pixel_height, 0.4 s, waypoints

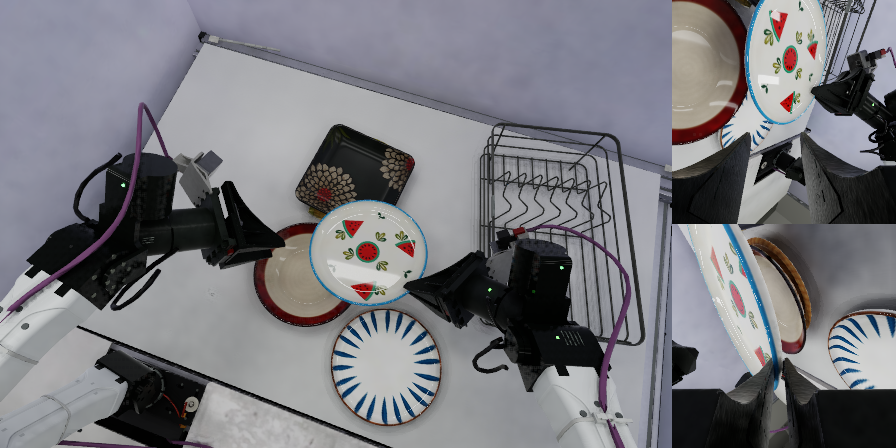R 126 630 116, -55 67 50, 41 74 -53, 7. L -103 567 168, 75 59 30, 58 -81 13, 40. Camera 774, 0 94 33, 100 0 0

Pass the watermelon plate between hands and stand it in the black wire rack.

R416269181516497503493 L275243209493502491499
